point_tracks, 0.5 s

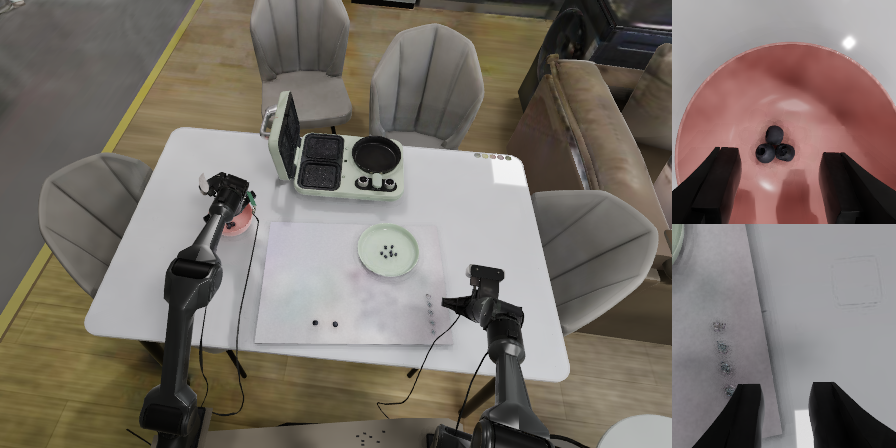R 321 194 948, 7 11 99, 98 18 -9, 23. L -312 -26 1166, -29 29 91, 76 -51 41, 41. Camera 1029, 3 -56 -83
0: (485.9, 310.7, 0.829)
1: (461.5, 303.4, 0.950)
2: (479.6, 307.0, 0.946)
10: (231.6, 201.0, 1.056)
11: (238.5, 209.9, 1.178)
12: (220.4, 220.3, 1.153)

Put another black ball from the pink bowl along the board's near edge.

0: (485.9, 310.7, 0.829)
1: (461.7, 303.5, 0.950)
2: (479.4, 306.9, 0.946)
10: (229.9, 198.9, 1.049)
11: (236.3, 207.1, 1.171)
12: (217.8, 217.4, 1.146)
